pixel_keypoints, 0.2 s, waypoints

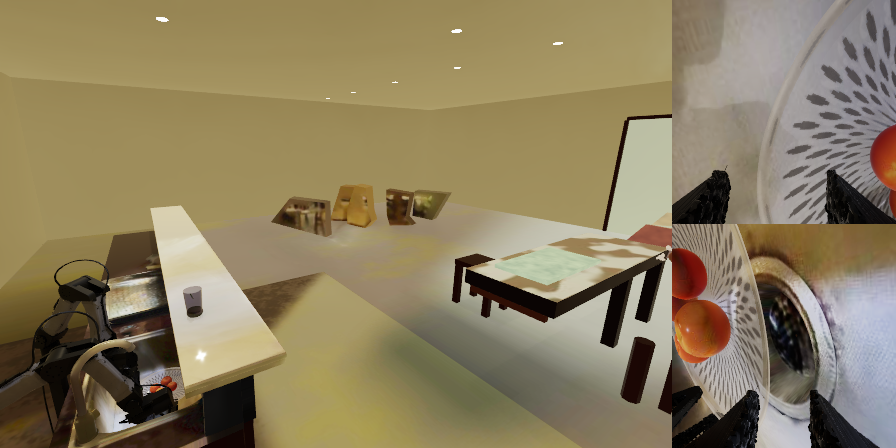R -704 725 1233, -25 46 85, 18 89 -42, 27. L -845 698 1332, 25 88 41, 90 -37 25, 49. Camera 848, 0 -97 -24

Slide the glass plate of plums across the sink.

R312782499320771498320786503 L284720500309742501289757499
